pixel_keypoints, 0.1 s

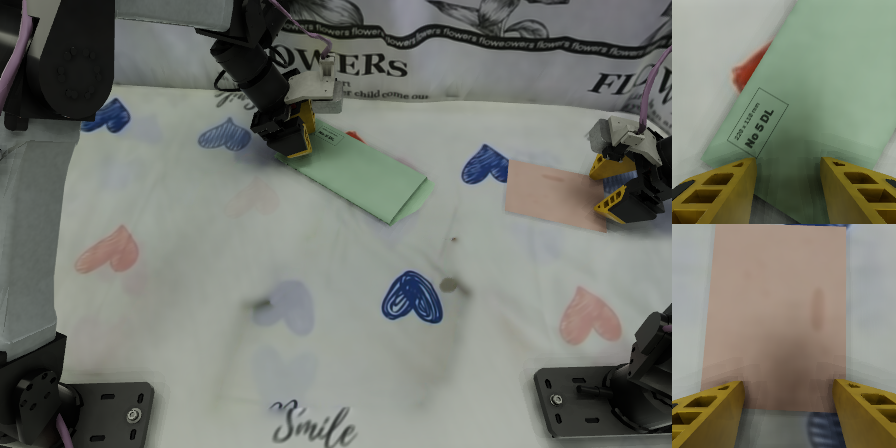R 387 -49 642, -51 37 77, 21 -82 53, 60. L -47 -136 691, 49 52 70, -9 83 -55, 42. Camera 520, 1 -56 -83

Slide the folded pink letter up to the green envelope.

R849403508761496505755436504 L425294508466401507470359508
